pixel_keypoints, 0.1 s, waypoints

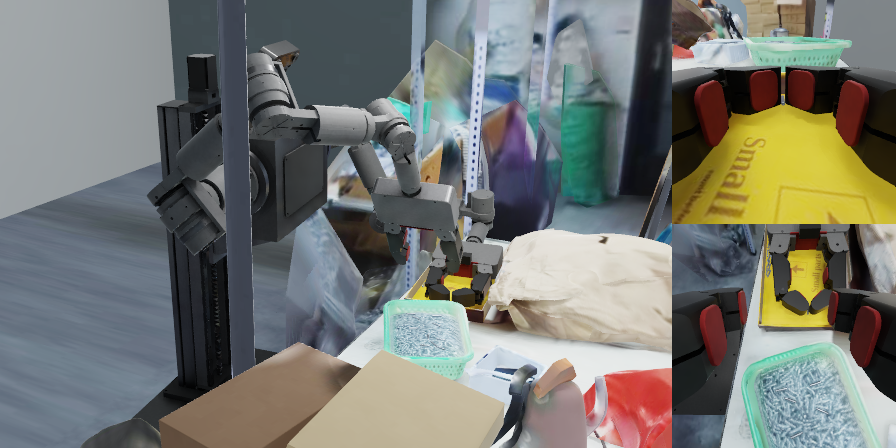R 222 84 1903, 22 55 80, 93 13 -35, 106. L 281 194 1961, -34 44 -83, -94 -7 35, 2. Base. Head 0 30. Camera 884, 0 -94 -34

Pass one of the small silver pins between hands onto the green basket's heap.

R585511500568546500616558501 L623578500609614499615614500 B500500500
